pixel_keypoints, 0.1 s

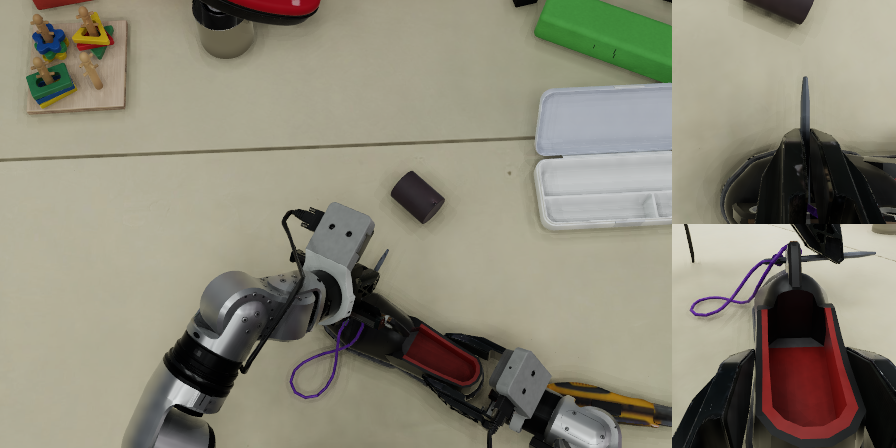R 116 147 902, -85 -41 35, 51 -80 31, 49. L 38 57 913, 51 -12 85, 82 35 -45, 5. Camera 930, 0 -36 -93

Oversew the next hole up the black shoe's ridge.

R709783500600719507612687493 L489577510553552510537543508
